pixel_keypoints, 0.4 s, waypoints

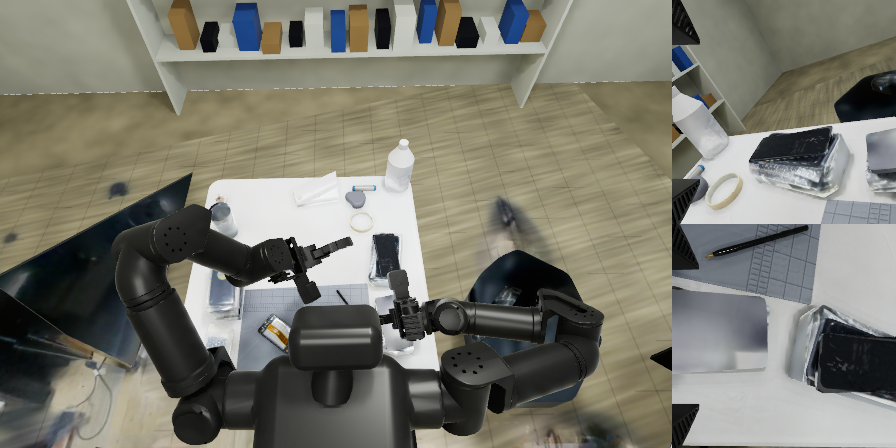R 179 277 1207, -6 20 98, 98 -17 10, 108. L 21 62 1148, 71 -22 67, -59 33 74, 108. Camera 1227, -2 -56 -83

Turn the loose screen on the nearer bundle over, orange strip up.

R564641514538645514574634512 L476549500495541500521522500
